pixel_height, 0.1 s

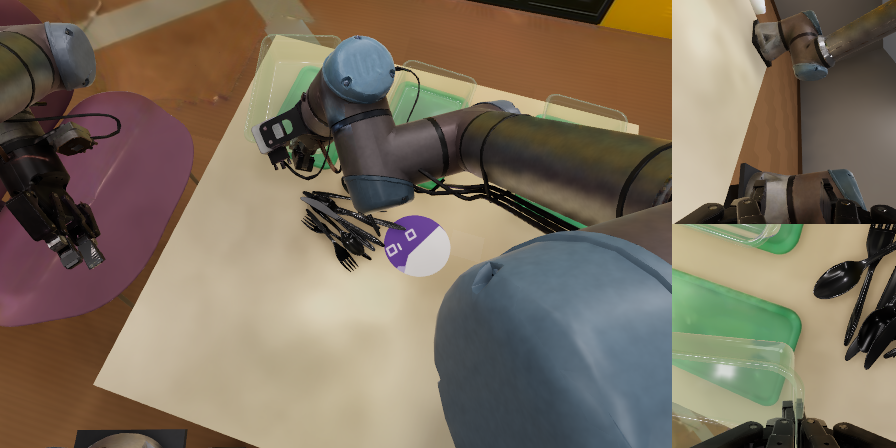R -67 667 462, -32 90 30, -9 28 -95, 3. L -339 581 218, 54 27 -80, -6 -93 -35, 46. Camera 769, 0 91 42, 100 0 0

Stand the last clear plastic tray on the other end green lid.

R301133092490524510497 L083259187500500500501
